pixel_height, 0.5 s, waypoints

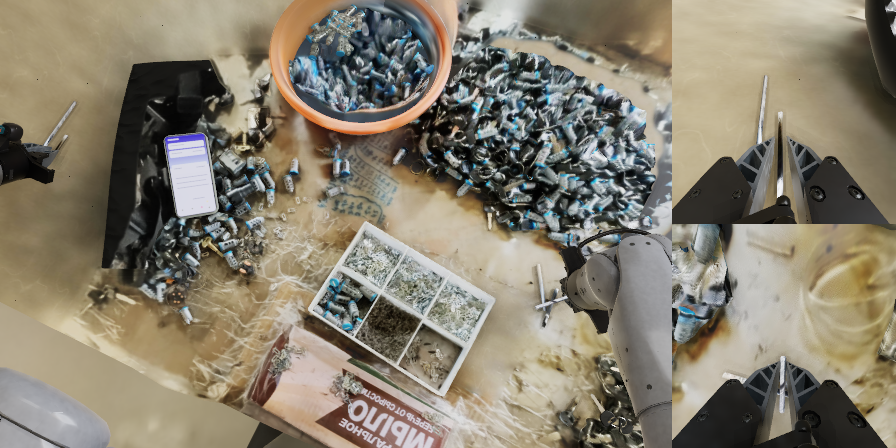R 405 936 163, 6 100 2, 33 0 -95, 5. L -545 938 439, 21 79 58, 91 7 -42, 14. Camera 953, 0 95 30, 100 0 0

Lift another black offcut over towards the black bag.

R572291058500500500495 L040151055500500500499
